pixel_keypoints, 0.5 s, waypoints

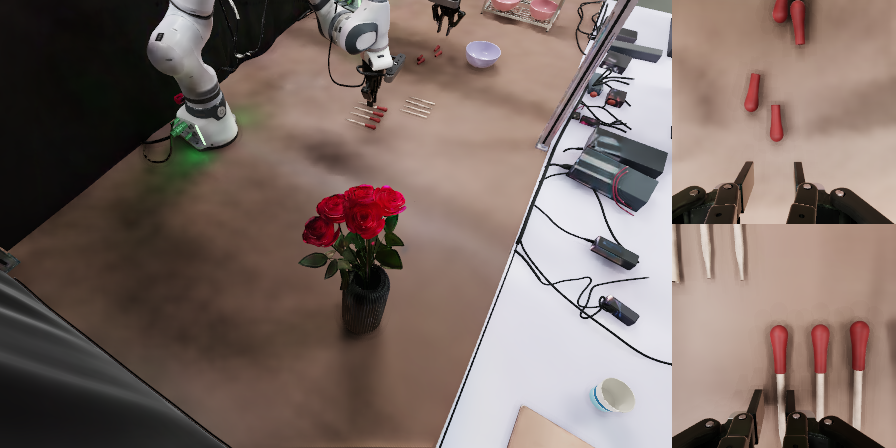R 130 -449 1330, 4 57 82, -47 73 -49, 21. L 447 -802 1513, 0 56 83, -80 -50 33, 36. Camera 869, 0 -56 -83

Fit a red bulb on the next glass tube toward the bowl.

R557257458556298464550311459 L614166500602210499612215501
